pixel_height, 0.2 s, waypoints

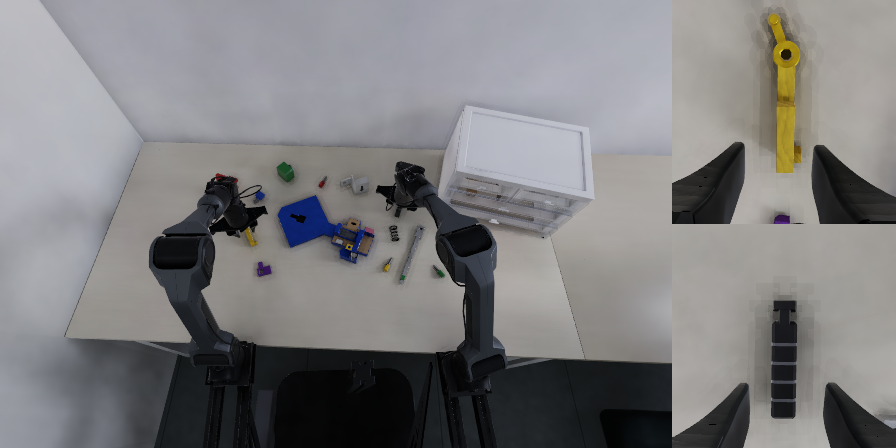R 195 934 551, 8 97 25, 93 1 -35, 40. L -283 929 459, -1 100 3, 91 0 42, 37. Camera 992, -1 89 46, 100 1 0

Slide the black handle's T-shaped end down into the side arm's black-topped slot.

R401204053498501498499 L246231056497498499499
